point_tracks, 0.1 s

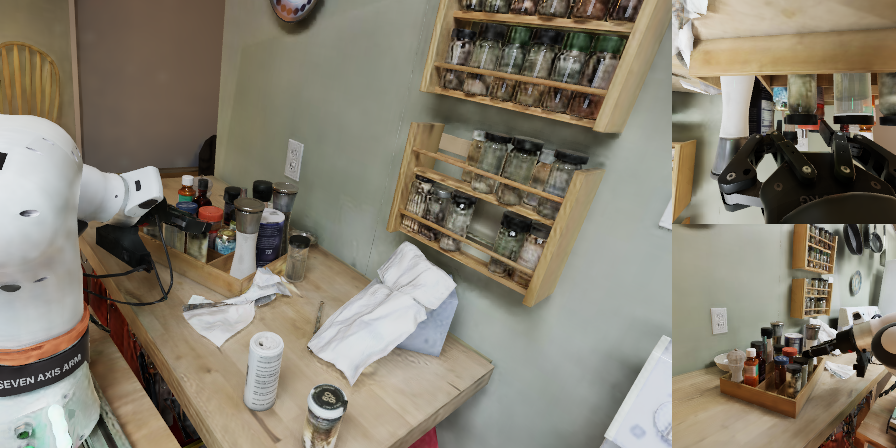R -304 -4 928, 44 19 88, -81 -34 48, 60. Camera 520, 18 -91 -37
0: (152.6, 210.1, 0.822)
1: (209.6, 228.7, 0.909)
2: (185.7, 216.1, 0.947)

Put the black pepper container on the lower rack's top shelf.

0: (141.2, 198.6, 0.795)
1: (200.2, 219.1, 0.883)
2: (175.4, 206.5, 0.920)
